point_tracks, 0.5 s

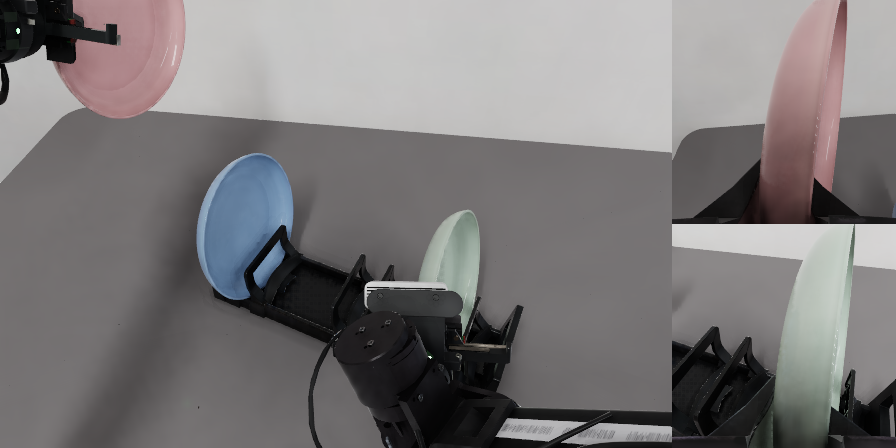R 94 93 600, 16 -39 91, 99 2 -16, 10. L -274 -205 560, 10 -36 93, 99 16 -4, 10. Camera 632, 0 -70 -71
0: (419.2, 379.6, 0.491)
1: (407.2, 308.2, 0.602)
2: (435.3, 309.5, 0.598)
10: (-11.6, 27.0, 0.448)
11: (83.5, 26.2, 0.559)
12: (55.0, 21.9, 0.560)

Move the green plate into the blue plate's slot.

0: (417.6, 390.5, 0.502)
1: (410.7, 319.4, 0.613)
2: (428.8, 319.8, 0.610)
10: (-11.5, 27.0, 0.448)
11: (78.7, 25.7, 0.559)
12: (59.9, 22.8, 0.560)
